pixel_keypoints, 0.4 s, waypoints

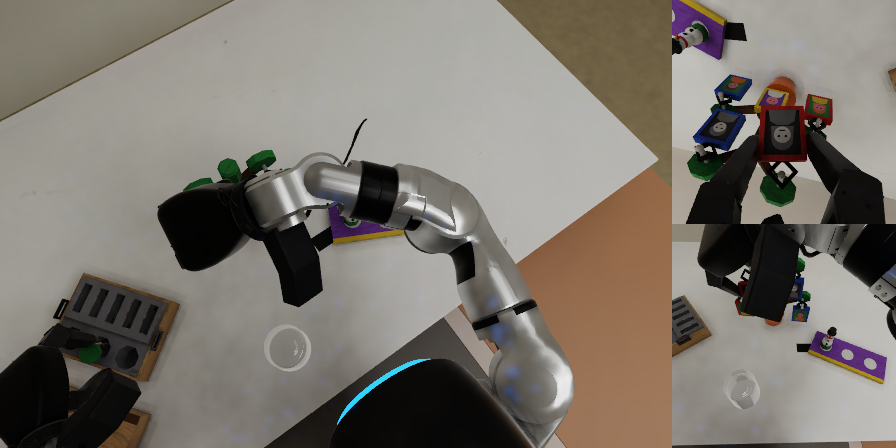R -151 10 620, -6 -16 99, -80 59 5, 43, tips -4 72 147, 0 130 144, -47 55 75. L -349 193 658, 15 7 99, -46 -88 13, 39, tips 12 77 135, 14 134 133, 55 59 66. Camera 765, -1 -32 -95

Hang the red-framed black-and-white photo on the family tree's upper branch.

R371539500406493500374529500i500500500 L180735476238666481258728483t500501500i500499500m500500500
